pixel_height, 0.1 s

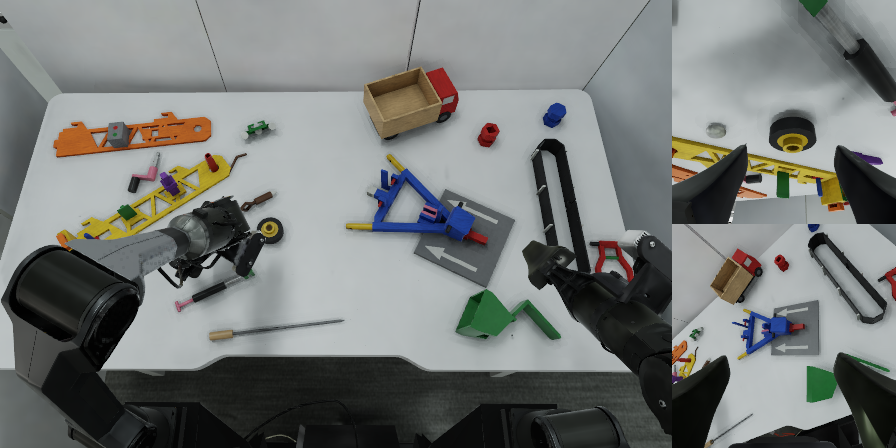R 275 589 191, -11 71 70, 80 48 -36, 90. L -266 796 310, -46 86 20, -40 -1 -92, 75. Camera 847, -2 92 40, 100 2 0

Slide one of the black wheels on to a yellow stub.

R559270258500500500501 L194247036500498499499
